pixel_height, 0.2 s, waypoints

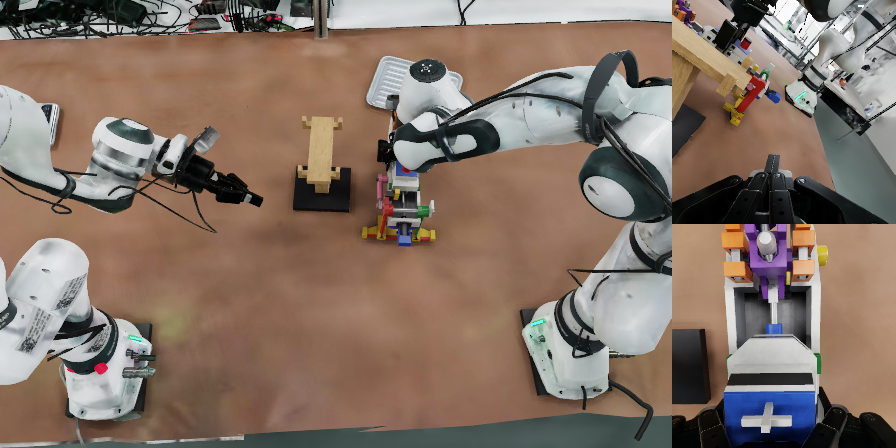R 172 1101 679, -2 100 0, 100 2 -5, 77. L -172 1005 536, 90 33 -29, 1 -67 -75, 0. Camera 1221, 0 90 43, 100 0 0

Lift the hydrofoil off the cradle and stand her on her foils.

R403171107500500500460 L257200216500500501501
